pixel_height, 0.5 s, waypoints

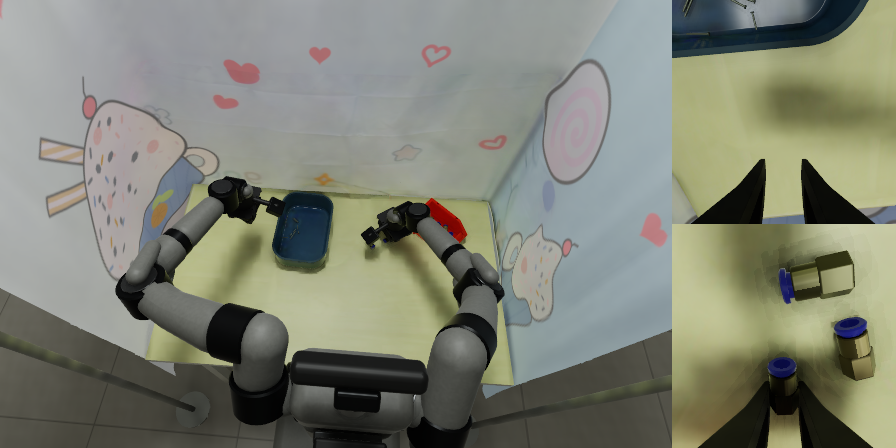R 198 1168 614, 0 100 0, -51 0 86, 17. L -226 1029 599, 0 100 1, -21 1 -98, 22. Camera 1182, 2 87 49, 100 -2 0

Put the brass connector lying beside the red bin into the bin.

R397227080499506499483 L250218153500500500499
